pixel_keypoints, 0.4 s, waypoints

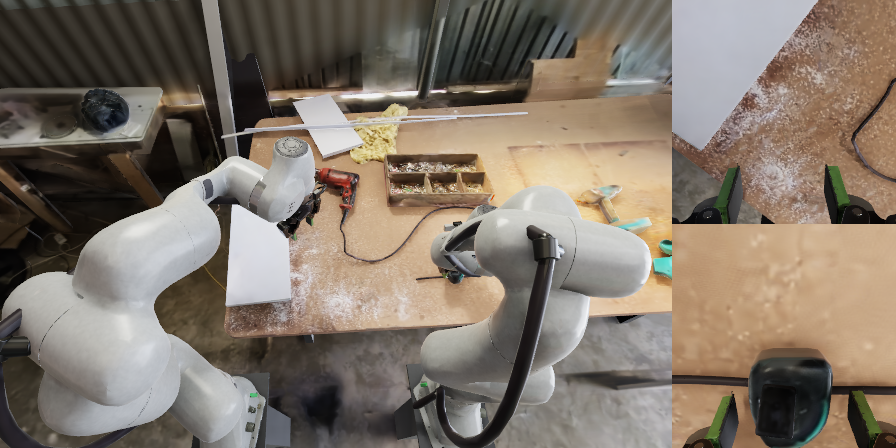R 403 163 1171, 3 55 83, 99 -14 6, 79. L -100 14 1007, -4 50 87, 69 -61 38, 60. Camera 1112, -3 -55 -84

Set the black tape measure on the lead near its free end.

R638518435613551441640544441 L463474500474496498456519502
